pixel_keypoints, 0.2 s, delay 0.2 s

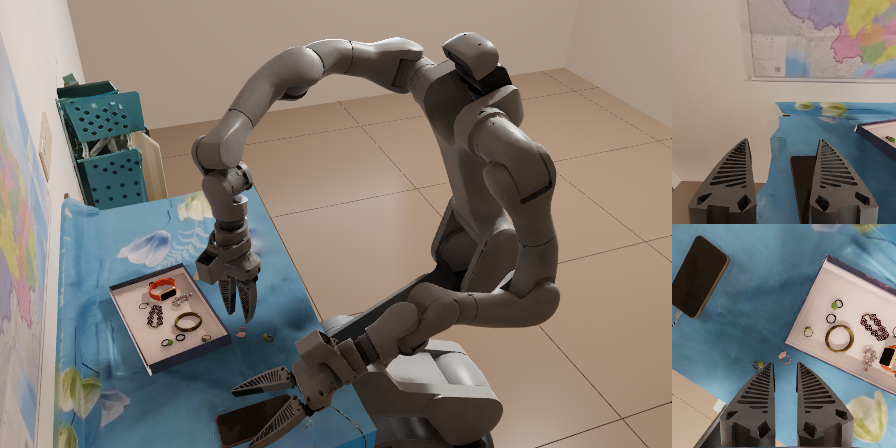R -216 197 1474, 0 83 56, -84 -31 45, 41. L -164 353 1192, -87 48 -4, -33 -53 78, 119. Base. Camera 1060, 0 -83 -56

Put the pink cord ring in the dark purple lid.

R401576506417646505395630507 L468740500402748500419835500 B500500500
